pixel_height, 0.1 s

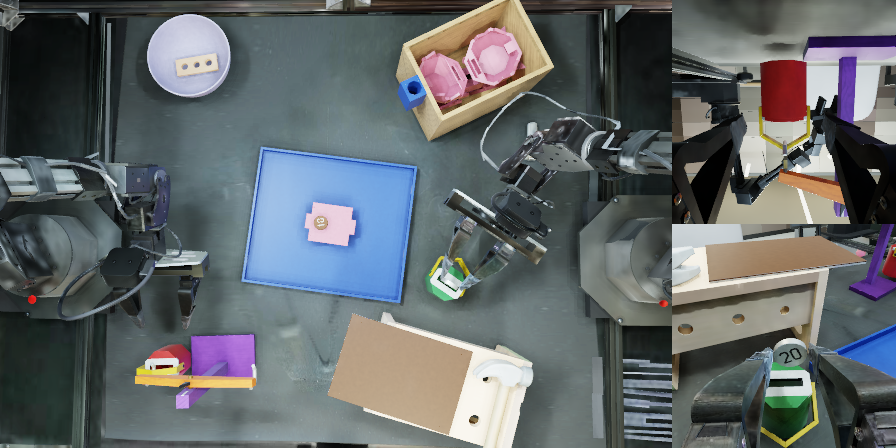R 149 748 -28, -55 16 -82, -83 -3 56, 26. L -286 776 -97, 0 30 -95, 100 0 0, 60. Camera 853, -3 100 7, 100 3 0

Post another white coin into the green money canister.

R457279102497501498496 L163322076500500500501
